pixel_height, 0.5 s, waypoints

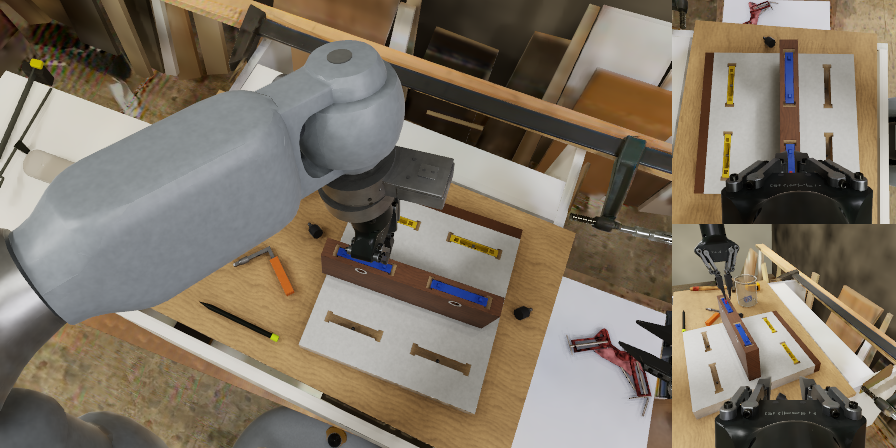R 353 589 92, -56 56 60, 73 0 68, 34. L 66 623 200, 22 97 -9, -34 -1 -94, 9. Camera 1161, 0 93 37, 100 0 0

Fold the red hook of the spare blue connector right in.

R637337573500500500501 L373258520500500500491
